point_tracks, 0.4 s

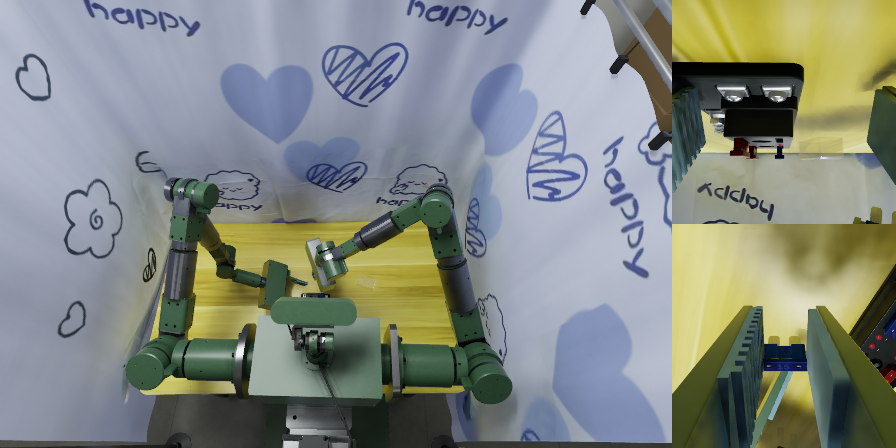R -65 171 1261, -13 38 92, 35 88 -32, 18. L -115 240 1286, 80 32 50, 3 -86 51, 66. Camera 1252, -1 -50 -86
0: (320.1, 264.5, 1.151)
1: (314.9, 269.4, 1.267)
2: (318.6, 279.7, 1.255)
10: (271.8, 285.1, 1.225)
11: (303.6, 281.8, 1.308)
12: (301.7, 305.7, 1.264)

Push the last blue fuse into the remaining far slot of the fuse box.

0: (316.5, 264.4, 1.147)
1: (314.3, 275.7, 1.256)
2: (316.6, 281.9, 1.246)
10: (271.8, 285.2, 1.225)
11: (303.6, 281.7, 1.307)
12: (301.7, 305.7, 1.264)
